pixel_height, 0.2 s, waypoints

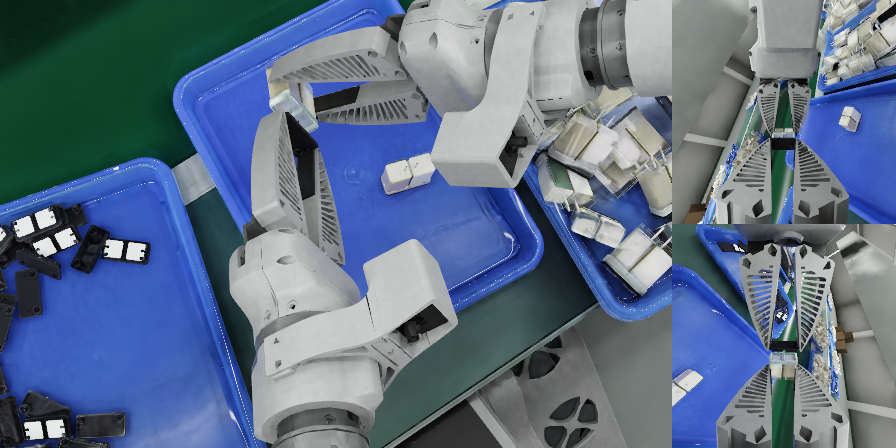R -27 620 240, -82 56 10, -51 -80 32, 42. L -35 600 186, -11 45 89, 51 79 -34, 41. Camera 767, 0 98 20, 100 0 0

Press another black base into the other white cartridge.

R303090147501499499458 L294142164500500500459
